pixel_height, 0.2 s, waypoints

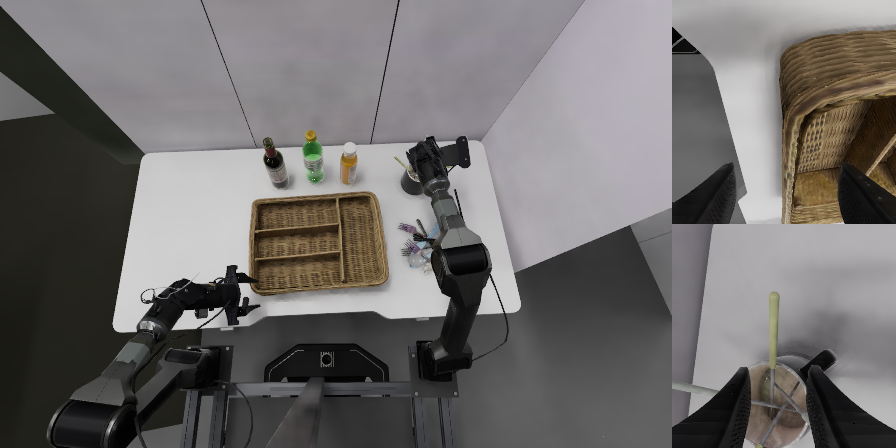R 299 832 481, 45 82 35, 15 32 -94, 30. L -214 894 133, 52 84 16, -9 -13 99, 57. Camera 1012, 1 94 35, 100 -1 0

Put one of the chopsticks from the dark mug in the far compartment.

R440166177501502498500 L253294118500500500498
